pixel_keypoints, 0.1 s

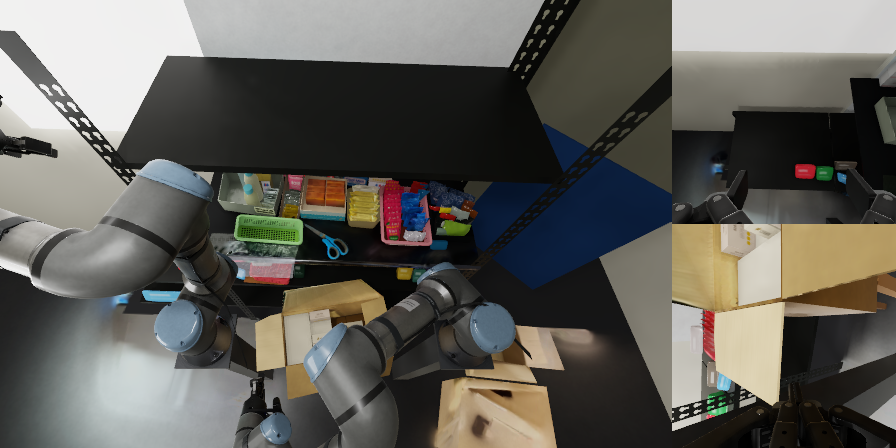R -266 544 1096, -6 -34 94, 9 94 34, 0. L -758 -178 786, -1 3 100, 100 1 1, 88. Camera 1015, 2 -51 -86

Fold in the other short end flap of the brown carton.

R421764519426718517427724517
